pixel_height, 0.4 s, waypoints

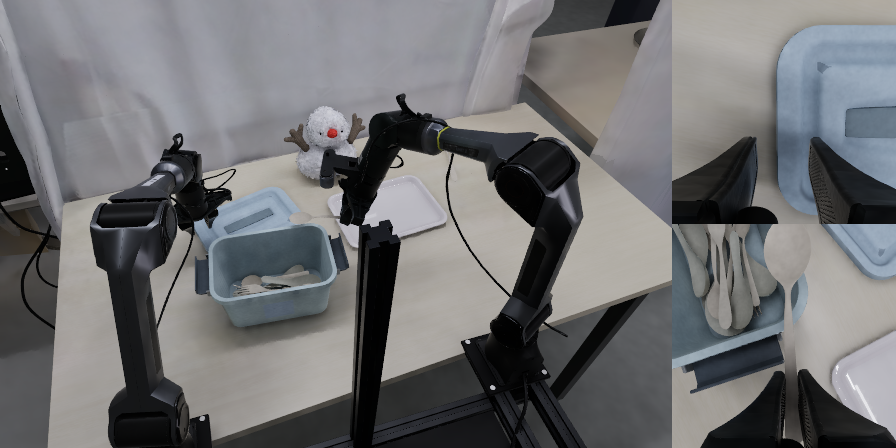R 17 666 659, -34 94 0, 8 3 100, 8. L -312 768 729, -11 97 22, 85 -2 52, 34. Camera 838, 0 72 69, 100 0 0

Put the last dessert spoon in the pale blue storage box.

R295253149505472489492 L199226070500500500501
